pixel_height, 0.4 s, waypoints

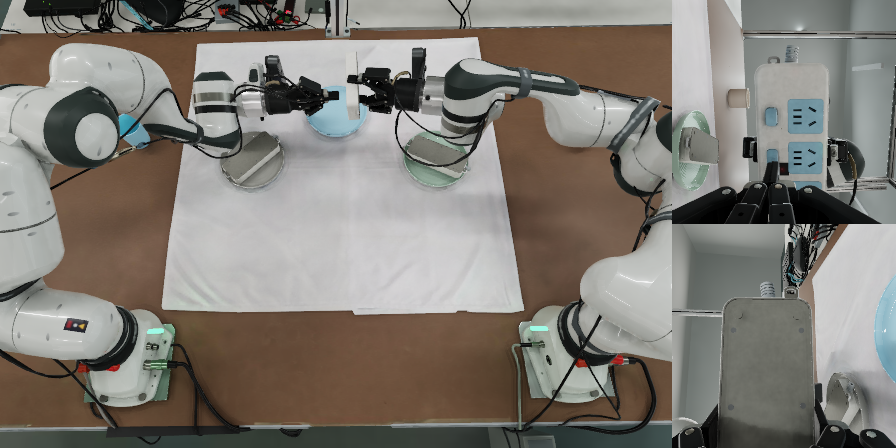R 30 810 670, -95 16 26, 16 99 1, 71. L -13 830 666, 100 -7 0, -7 -100 0, 0. Camera 1033, -1 93 36, 100 1 0

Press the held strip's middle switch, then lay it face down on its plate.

R352089223500500500460 L343095202500500500499
